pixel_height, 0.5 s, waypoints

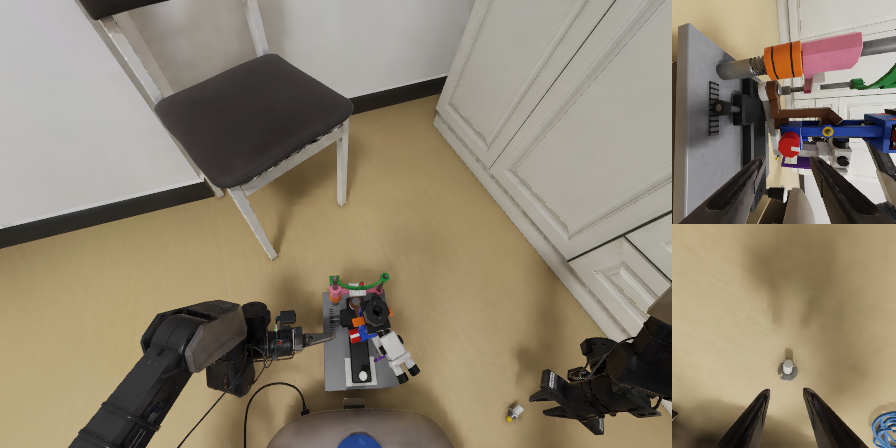R 481 730 -65, -27 94 -20, 72 6 -70, 32. L -19 657 73, 97 19 12, 19 -98 0, 43. Camera 823, 0 86 51, 100 0 0

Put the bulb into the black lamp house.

R539407078499503498501 L329338166500500500501
